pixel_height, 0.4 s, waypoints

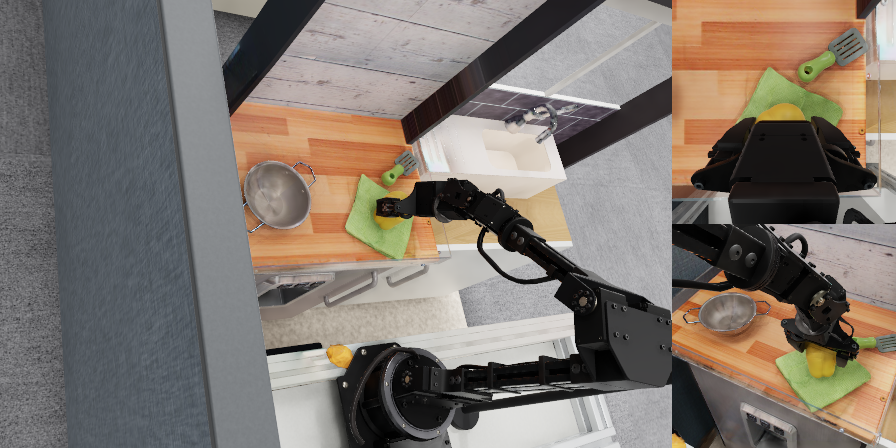R 488 650 377, -8 93 37, 98 -1 22, 55. Camera 700, 46 79 40, 86 -51 0

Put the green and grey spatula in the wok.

R413194081496504500501
